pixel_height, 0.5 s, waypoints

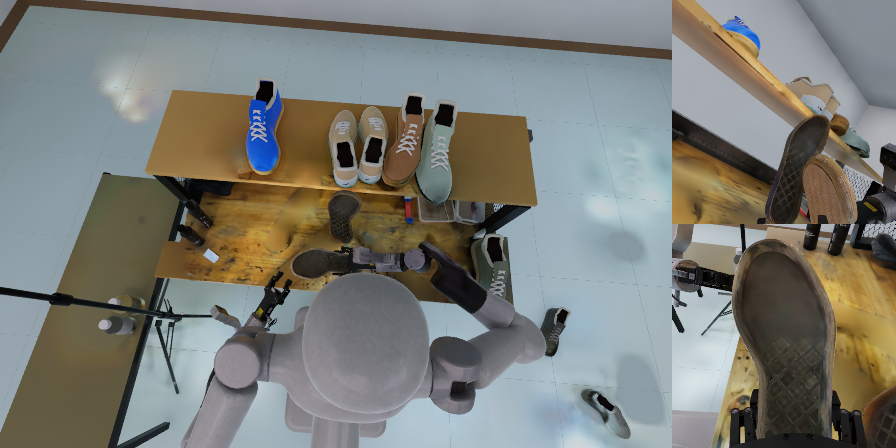R 23 989 226, -87 48 9, 6 -9 99, 63. L -150 985 170, 52 -27 81, 58 -58 -57, 50. Camera 1067, 1 94 34, 100 -2 0

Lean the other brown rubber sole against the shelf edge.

R313254096530508516461 L289286082507465482500
